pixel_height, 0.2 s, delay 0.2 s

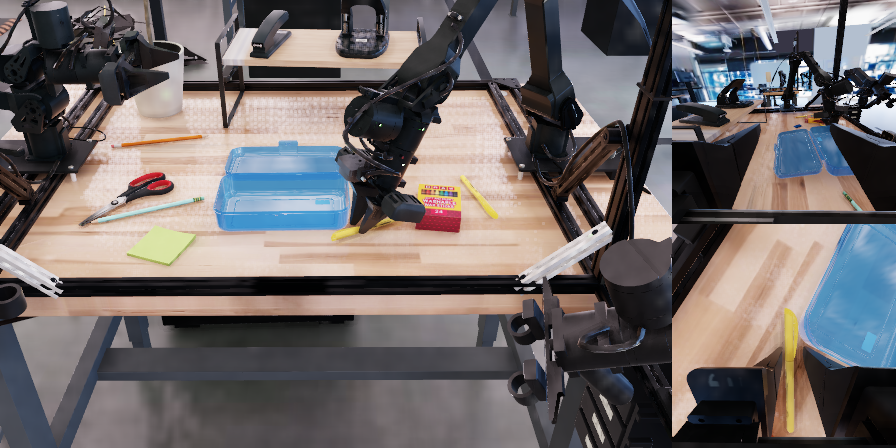R 40 569 857, -39 92 -11, -47 -9 88, 23. L -285 389 1062, 100 0 3, 3 5 -100, 80. Camera 586, 0 55 83, 100 0 0

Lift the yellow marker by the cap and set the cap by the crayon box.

R361224016500500500495 L167067196500500500500
